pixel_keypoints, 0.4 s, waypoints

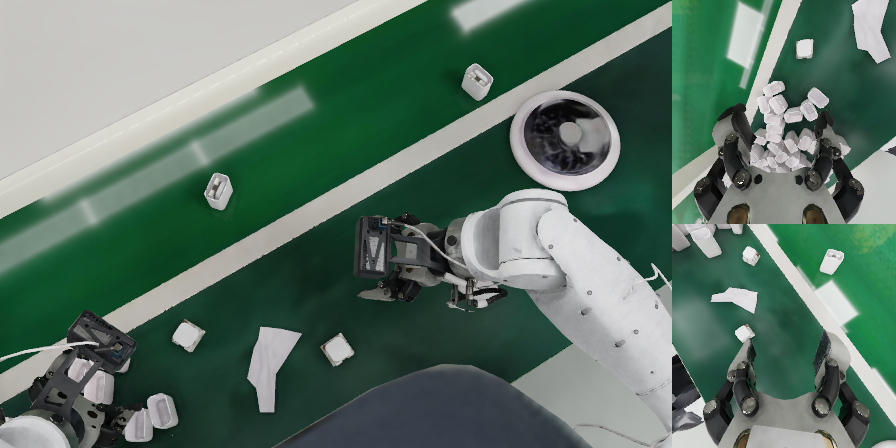R 39 51 941, -76 14 64, 6 -96 27, 84. L -291 203 866, 6 -15 99, 84 54 3, 87. Camera 1035, 0 -32 -95

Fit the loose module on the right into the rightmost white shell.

R595562524535653519518560515 L251786530314803519270714535
